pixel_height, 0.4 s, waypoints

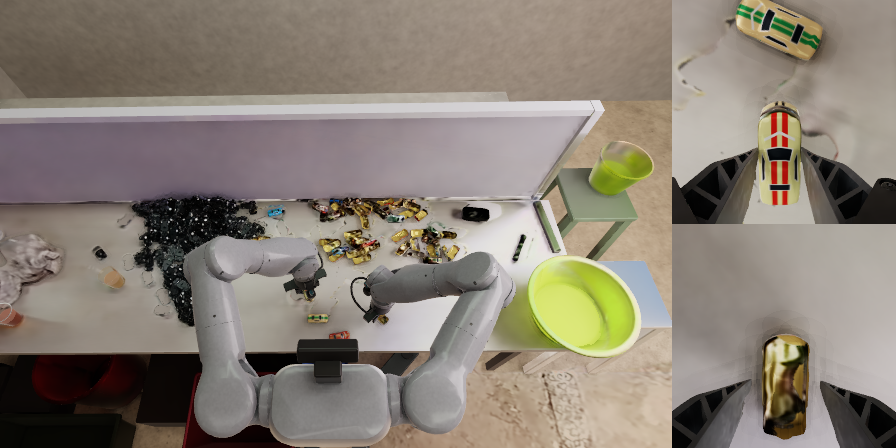R 127 1310 441, 1 100 0, 71 0 71, 45. L -119 1275 517, 0 100 0, -92 0 -39, 28. Camera 1333, -1 85 52, 100 1 0

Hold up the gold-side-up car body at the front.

R379313033500500500501 L307289061493493496472
